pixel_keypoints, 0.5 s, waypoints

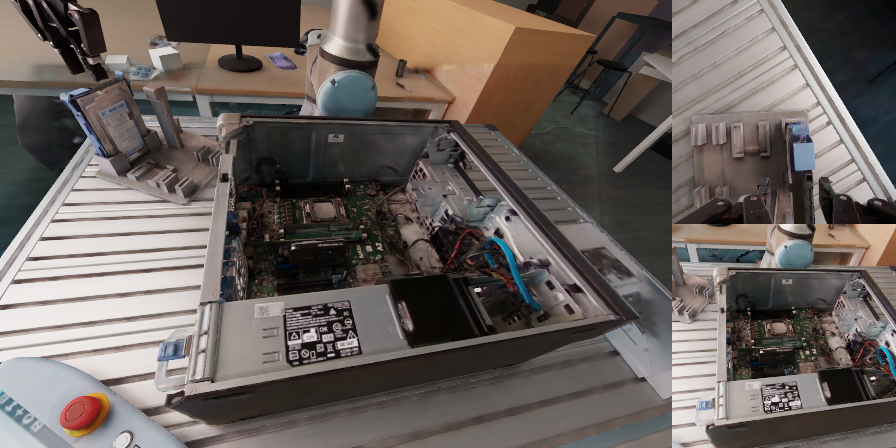R -420 -259 448, -12 67 74, -93 -33 14, 42. Camera 410, 13 -65 -75

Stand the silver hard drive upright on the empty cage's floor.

R206133525268272523239261517
